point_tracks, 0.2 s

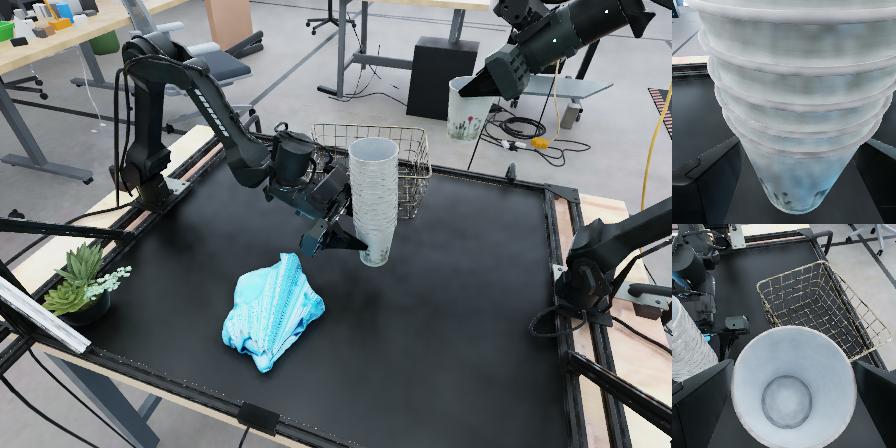R 215 -217 591, -62 22 75, 55 -56 62, 74. L 58 17 687, 86 49 -10, -43 60 -68, 65. Camera 593, 0 -74 -67
0: (558.5, 36.8, 0.500)
1: (465.4, 93.4, 0.562)
2: (485.5, 72.8, 0.620)
10: (310.8, 200.6, 0.699)
11: (359.3, 248.8, 0.658)
12: (377.0, 219.1, 0.715)

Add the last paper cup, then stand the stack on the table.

0: (556.5, 7.4, 0.465)
1: (458.9, 73.6, 0.518)
2: (473.4, 53.0, 0.579)
10: (310.9, 200.5, 0.699)
11: (359.8, 247.9, 0.659)
12: (376.6, 219.8, 0.714)
